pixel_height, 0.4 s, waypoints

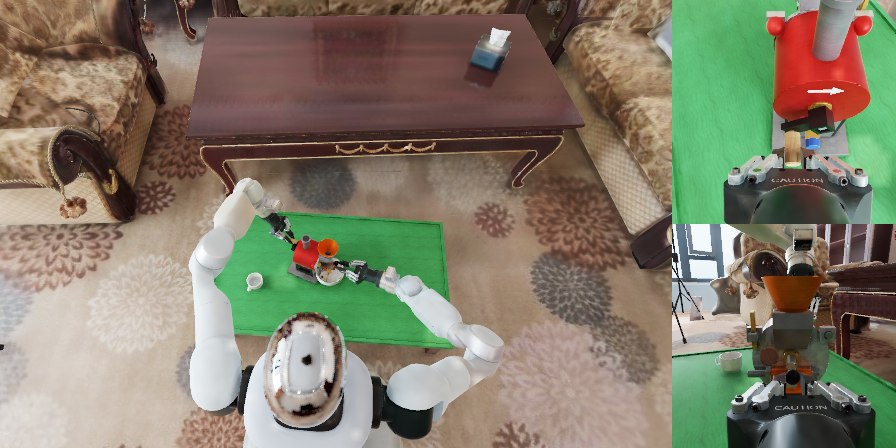R 33 1323 595, -90 17 39, 40 0 92, 19. L -146 1343 707, 46 86 -20, -40 0 -92, 19. Camera 1651, 2 86 51, 100 -2 0

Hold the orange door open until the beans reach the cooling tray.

R336264328500500500494 L292236349500500500498
